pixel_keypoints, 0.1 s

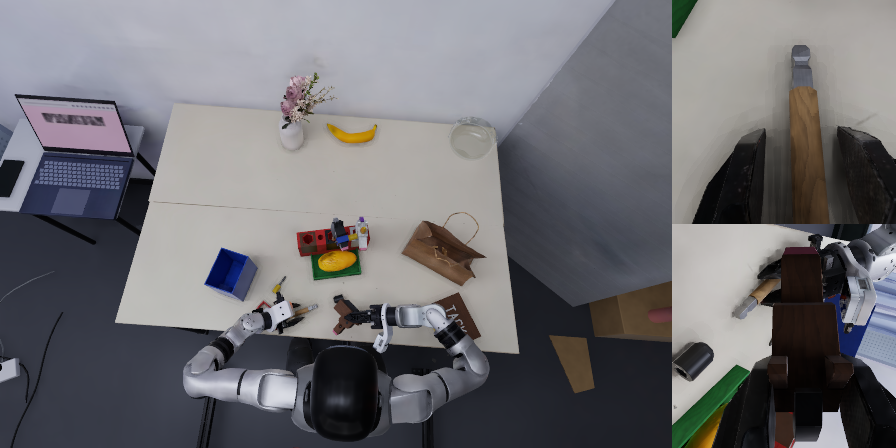R 41 252 985, -90 12 41, -42 -15 -89, 26. L -108 265 1087, 76 -6 65, 36 86 -35, 34. Camera 1124, 1 -35 -93

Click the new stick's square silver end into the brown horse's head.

R557637500516638489513638512 L430645499467641500462620497
